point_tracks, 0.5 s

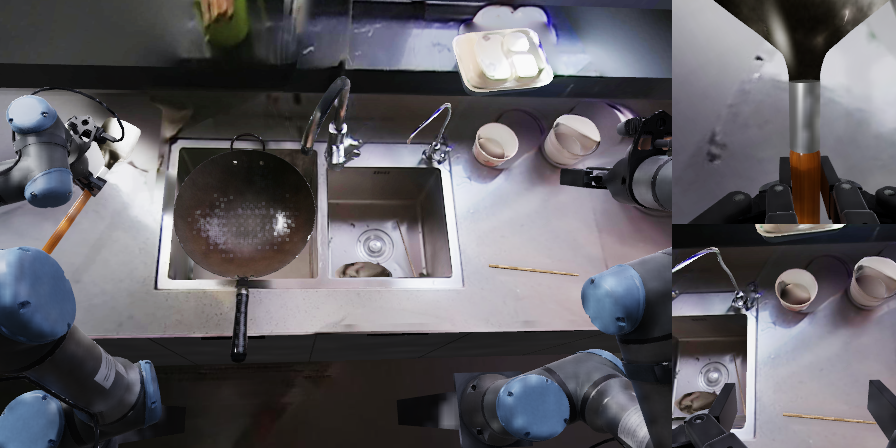R 442 -85 884, -8 -15 98, 100 1 9, 87. L -579 -83 1179, -10 37 93, 91 42 -6, 21. Camera 1396, 8 -36 -93
0: (631.7, 180.2, 0.766)
1: (557.4, 175.1, 0.880)
2: (615.4, 176.1, 0.889)
10: (70.1, 164.6, 1.068)
11: (97.3, 192.4, 1.178)
12: (82.2, 185.3, 1.181)

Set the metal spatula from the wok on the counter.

10: (12.8, 185.1, 1.085)
11: (43.4, 206.1, 1.198)
12: (34.5, 206.9, 1.195)
